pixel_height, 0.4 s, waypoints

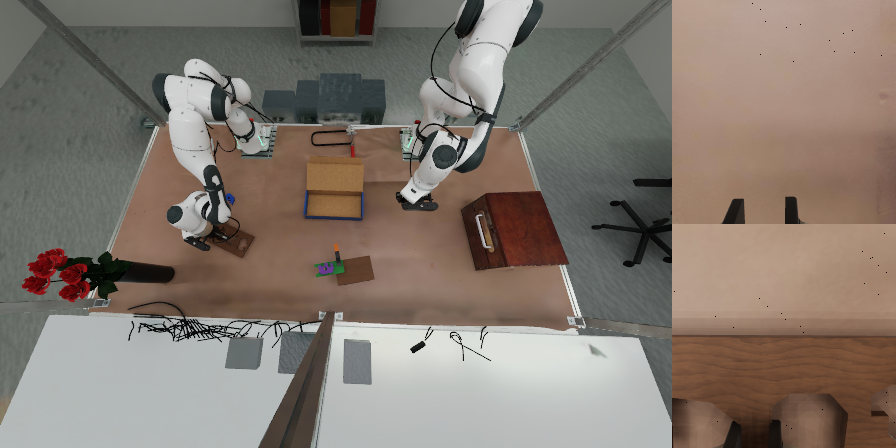R -624 1043 264, -1 100 -1, -91 0 42, 18. L 306 824 365, 1 100 0, -100 1 2, 26. Camera 1063, -1 95 31, 100 1 0

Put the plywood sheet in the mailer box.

R222236055501499500482 L406203240500500500501
